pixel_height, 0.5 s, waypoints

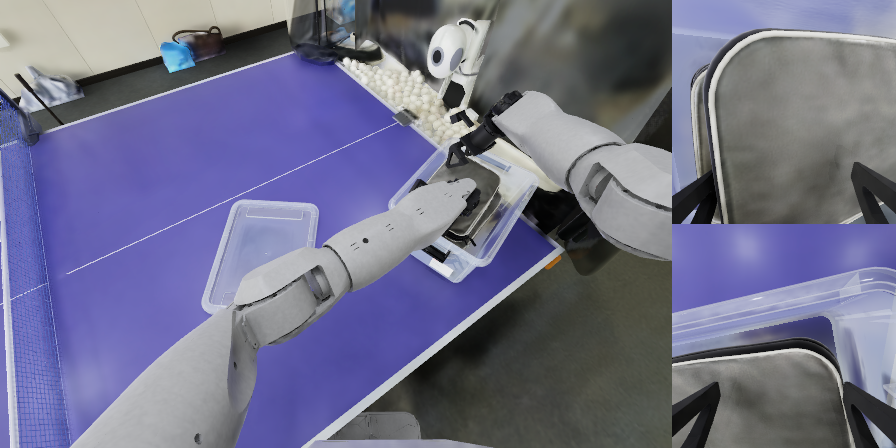R 374 654 667, -27 95 17, 79 11 60, 90. L 300 684 489, 18 88 45, 55 -47 69, 90. Base. Head 0 56. Camera 838, 0 84 55, 100 0 0

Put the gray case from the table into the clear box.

R457156188498498501499 L448213160500502499499 B500500500 E500500
